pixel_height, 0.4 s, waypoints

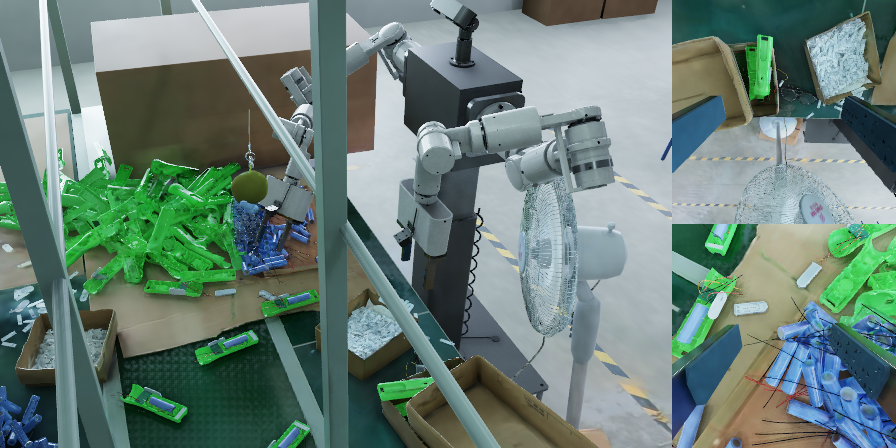R -191 1175 1624, -35 81 -47, -77 4 63, 71. L 173 924 1180, -3 100 -1, -37 -1 93, 94. Camera 1289, 0 56 83, 100 0 0

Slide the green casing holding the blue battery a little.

R267241115501498500501 L417269366500500500500
